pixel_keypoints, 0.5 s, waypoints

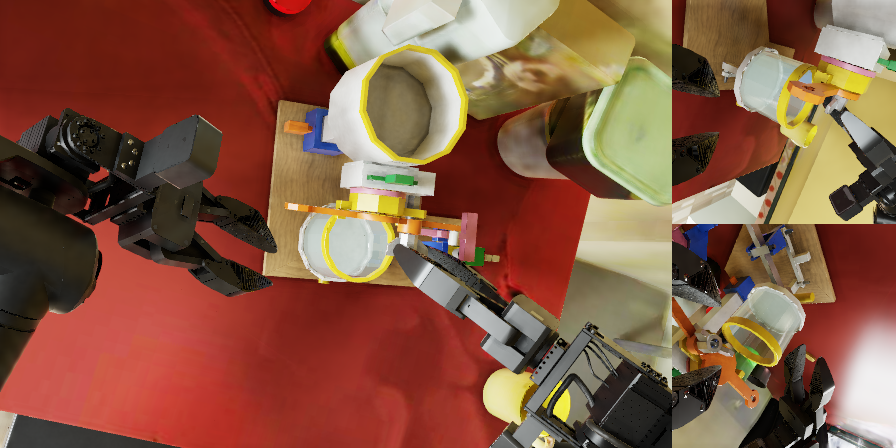R 76 27 759, -76 -58 31, -38 -1 -93, 60. L -75 43 787, 66 41 63, -9 88 -47, 35. Camera 868, 37 -1 -93

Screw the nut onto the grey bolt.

R656653446595537481547538495 L341492500427598499434523501
